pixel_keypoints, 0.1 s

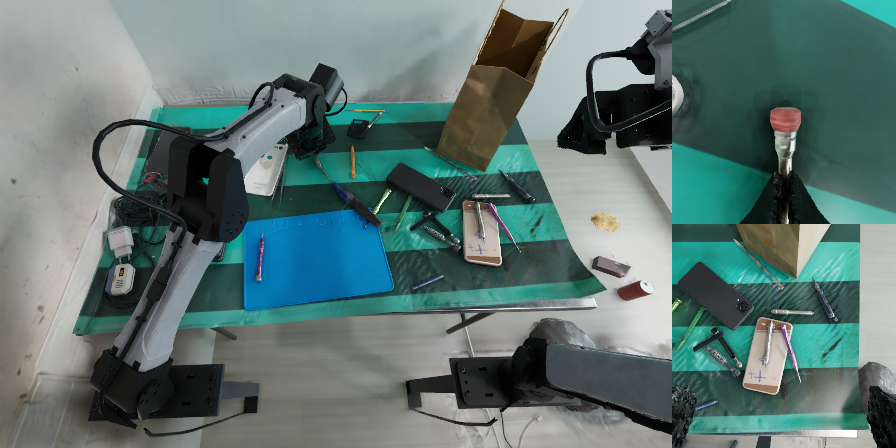R 355 -116 411, -2 0 100, 100 -4 2, 94. L -61 -185 775, -4 12 99, 90 -42 9, 6. Camera 609, 1 -48 -88

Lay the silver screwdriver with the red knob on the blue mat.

R865318499 L473346458480373464472378466
